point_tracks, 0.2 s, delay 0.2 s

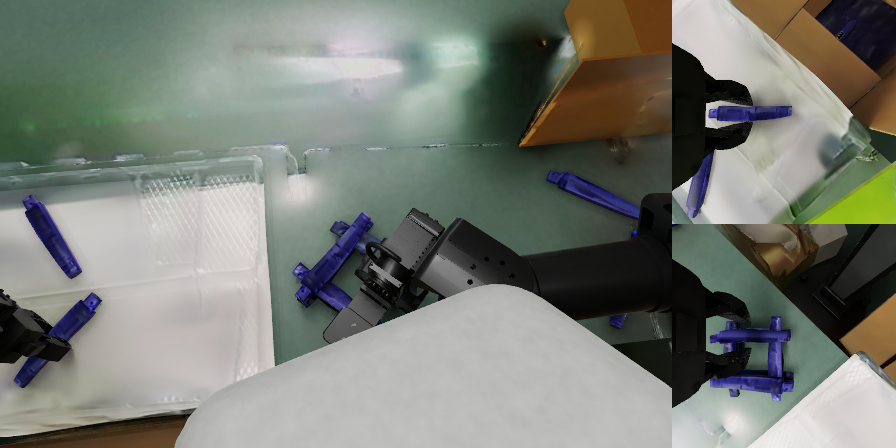R 77 106 818, -1 29 96, -79 -58 17, 47. L -447 182 836, 0 30 95, -77 -61 19, 31. Camera 869, 0 -30 -95
0: (394.0, 276.7, 0.703)
1: (402.8, 305.1, 0.812)
2: (367.9, 279.0, 0.824)
10: (11.3, 329.6, 0.721)
11: (45.3, 327.5, 0.841)
12: (66.5, 348.1, 0.831)

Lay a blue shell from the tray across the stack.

0: (394.9, 276.5, 0.703)
1: (404.0, 305.3, 0.812)
2: (368.0, 278.3, 0.823)
10: (10.9, 329.8, 0.721)
11: (51.4, 333.7, 0.838)
12: (59.8, 341.8, 0.834)
